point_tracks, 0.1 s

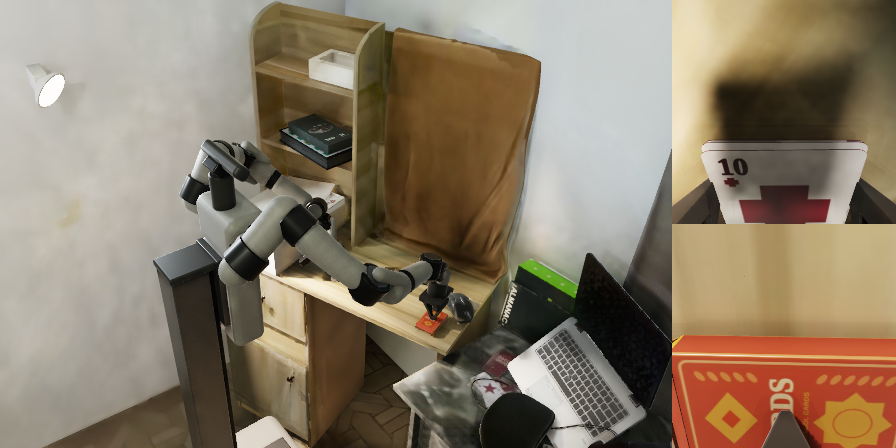R 290 277 1909, -5 86 51, 58 -40 71, 0. L 13 163 2103, 30 80 52, 4 -56 83, 55. Camera 1335, 0 -83 -56
0: (437.9, 284.1, 1.848)
1: (431.1, 318.2, 1.902)
2: (434.3, 314.8, 1.916)
10: (328.7, 245.1, 2.040)
11: (340.4, 266.4, 2.134)
12: (339.5, 280.6, 2.072)

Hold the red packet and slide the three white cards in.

0: (436.5, 284.7, 1.852)
1: (429.1, 318.8, 1.906)
2: (432.4, 315.6, 1.920)
10: (328.7, 245.1, 2.040)
11: (340.4, 267.0, 2.131)
12: (339.5, 280.0, 2.075)
